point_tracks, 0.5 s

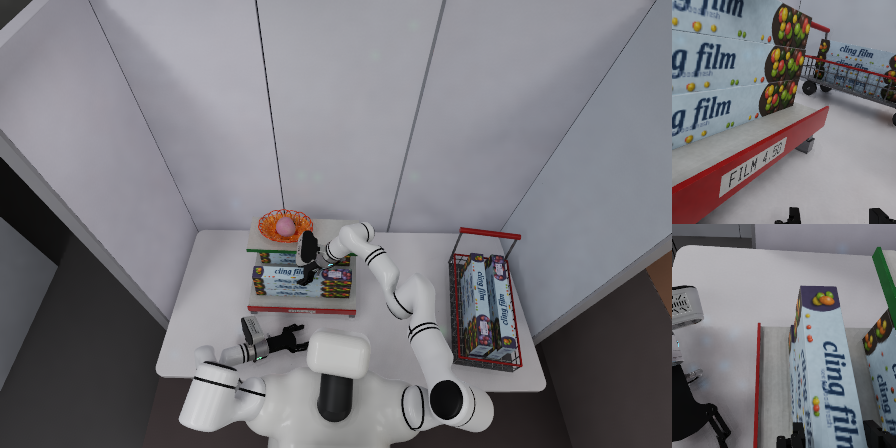R -113 161 1254, -52 41 75, 3 -87 50, 51. L -106 376 1310, 85 -11 51, 46 61 -64, 62. Camera 1329, 3 -57 -82
0: (319.3, 261.3, 1.165)
1: (300.3, 284.2, 1.237)
2: (302.0, 263.9, 1.272)
10: (271.2, 345.1, 1.249)
11: (309.7, 345.3, 1.284)
12: (299.7, 326.0, 1.337)

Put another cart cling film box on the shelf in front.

0: (335.9, 257.6, 1.121)
1: (314.4, 280.1, 1.195)
2: (318.3, 259.3, 1.232)
